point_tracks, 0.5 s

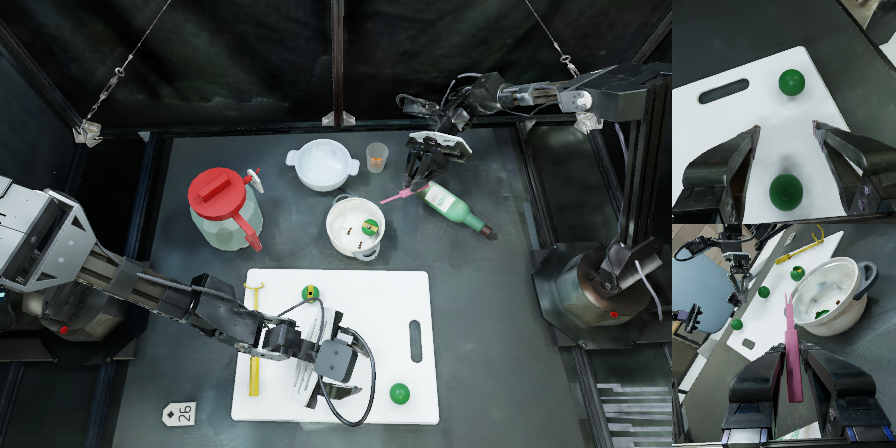R 146 -73 828, -60 79 -13, -49 -23 84, 13. L 40 247 711, 76 44 47, -30 89 -34, 48. Camera 811, -1 -44 -90
0: (445.7, 139.6, 0.843)
1: (416.3, 187.8, 0.814)
2: (405.8, 185.3, 0.841)
10: (302.3, 349.9, 0.654)
11: (353.8, 391.9, 0.700)
12: (365.3, 351.1, 0.723)

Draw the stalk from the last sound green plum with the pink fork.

0: (446.6, 140.7, 0.852)
1: (415.7, 186.2, 0.820)
2: (408.8, 184.9, 0.837)
10: (313.5, 357.7, 0.664)
11: (367.2, 402.5, 0.696)
12: (378.4, 361.4, 0.722)
